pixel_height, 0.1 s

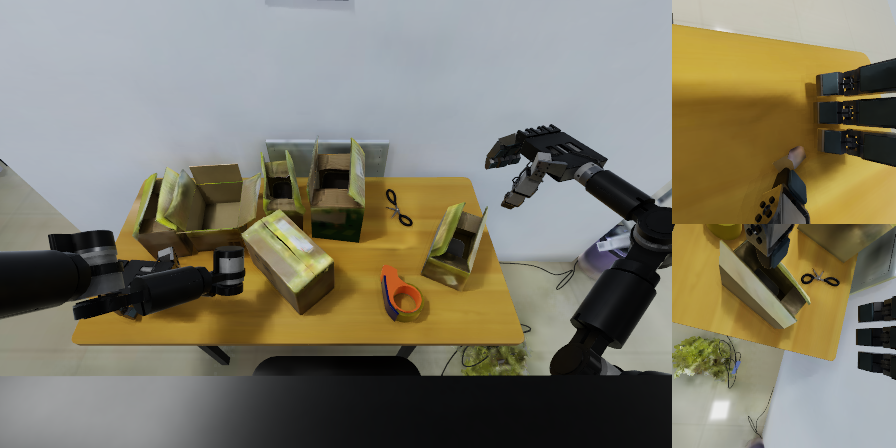R 426 588 527, -7 98 -17, -40 -19 -90, 114, tips -111 -40 144, -162 -174 131, -136 -195 131, -109 -214 123. L -509 850 377, 3 100 -7, -86 -1 -52, 41, tips -111 65 131, -108 112 129, -83 130 131, -61 150 124. Base. Head 0 54. Camera 860, 0 81 58, 100 0 0

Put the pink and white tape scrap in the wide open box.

R510190272500500500500t499500500i500500500m500500500r500500500 L157291008500499500499t501500500i500500499m500500499r500500500 B500500500 E500500
